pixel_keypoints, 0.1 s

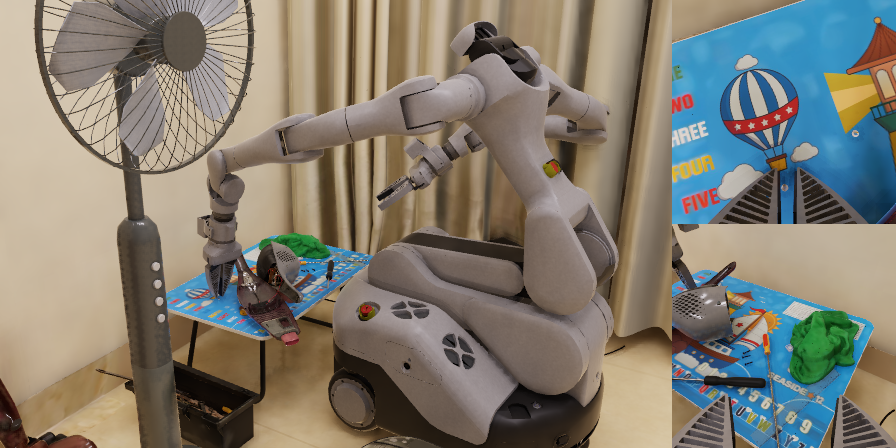R 141 -70 2169, -79 58 21, -1 -34 94, 80. L -326 188 1975, -13 87 48, 74 -24 63, 11. Camera 875, 0 -94 -34

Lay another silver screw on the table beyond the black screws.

R578431500547475498545457502 L385548500389599501376606499
